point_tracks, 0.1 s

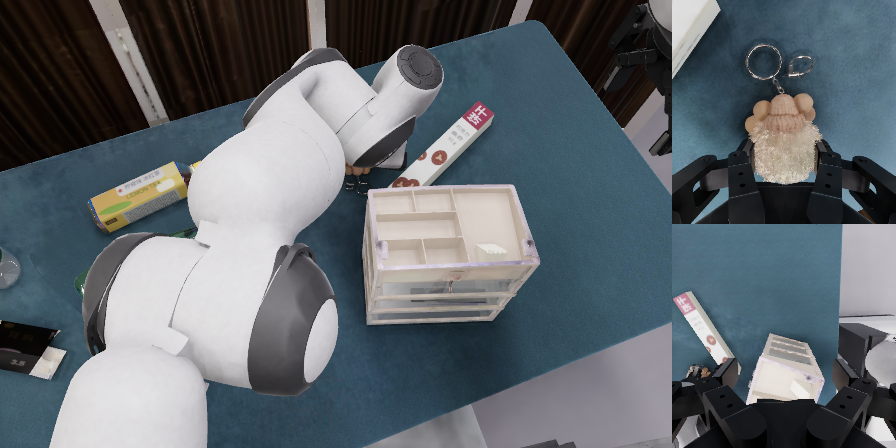R 330 -119 591, 2 46 89, 30 85 -44, 85. L 43 -141 1027, -21 21 96, -97 -11 -19, 44. Camera 887, 0 -45 -89
0: (701.0, 30.9, 0.484)
1: (611.5, 80.9, 0.614)
2: (664.1, 153.4, 0.568)
10: (376.3, 126.4, 0.913)
11: (342.1, 148.0, 1.021)
12: (374.7, 152.7, 1.033)

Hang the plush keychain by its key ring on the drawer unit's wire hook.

0: (701.2, 30.7, 0.484)
1: (611.6, 80.8, 0.614)
2: (664.2, 153.3, 0.568)
10: (376.3, 126.5, 0.913)
11: (349.2, 149.1, 1.024)
12: (367.9, 151.8, 1.031)
